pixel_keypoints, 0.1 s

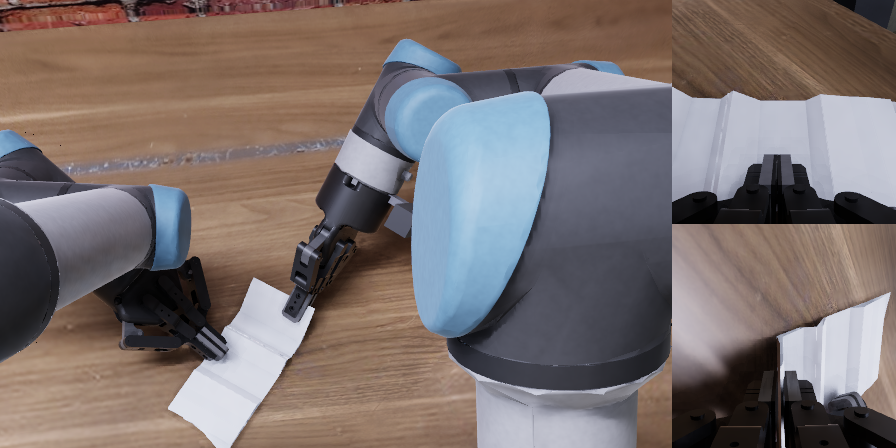R -40 86 992, -46 86 20, -34 4 -94, 4. L -135 128 972, 72 66 19, -51 70 -50, 1. Camera 888, 0 -58 -81

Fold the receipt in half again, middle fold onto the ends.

R515475502468616500461620505 L289571502370689503379671501
